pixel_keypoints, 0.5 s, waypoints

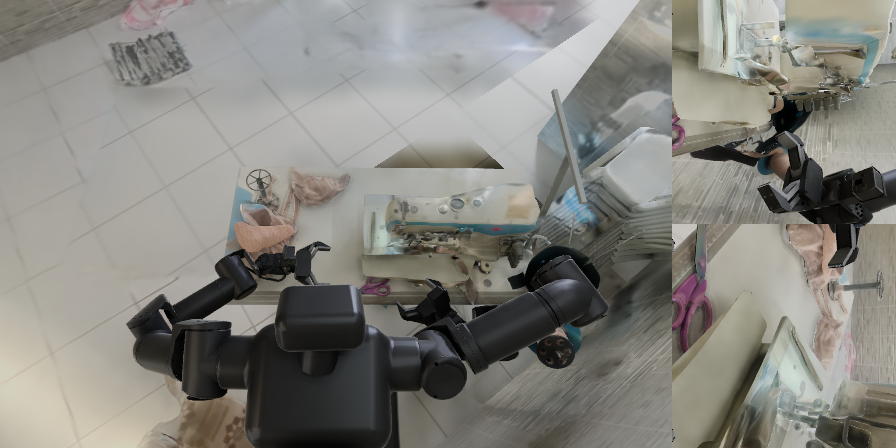R 220 199 1139, -51 -42 75, 79 -56 22, 106. L -5 131 1160, 99 6 15, -1 93 -37, 106. Camera 1274, -2 -37 -93

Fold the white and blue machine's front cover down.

R601634500556619499589579501 L459561497498592498499537495
